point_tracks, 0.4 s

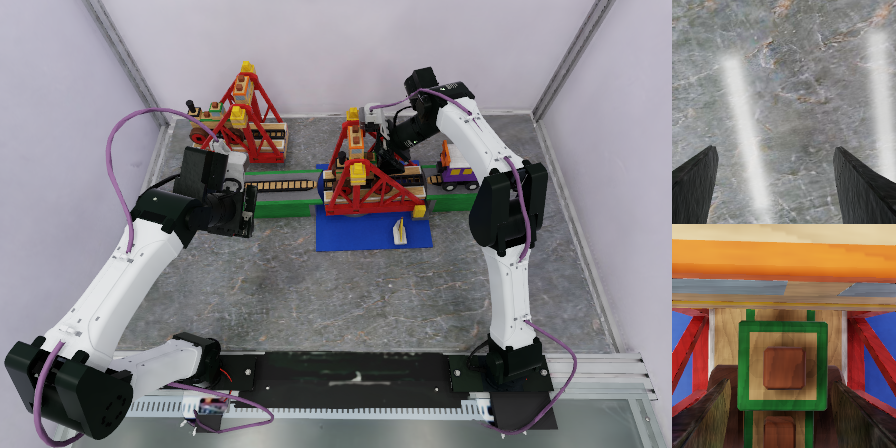R 95 -142 885, -74 35 57, -3 -87 49, 49. L -204 -1 776, 13 -9 99, 98 15 -12, 55. Camera 850, -3 -49 -87
0: (419.9, 140.6, 0.817)
1: (377.2, 176.1, 0.869)
2: (374.8, 153.2, 0.902)
10: (211.7, 229.2, 0.657)
11: (255.5, 226.2, 0.771)
12: (221.4, 220.7, 0.780)

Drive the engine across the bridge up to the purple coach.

0: (419.9, 140.9, 0.817)
1: (376.7, 171.1, 0.877)
2: (375.4, 158.6, 0.895)
10: (211.7, 229.2, 0.657)
11: (255.7, 226.1, 0.771)
12: (221.3, 220.5, 0.780)
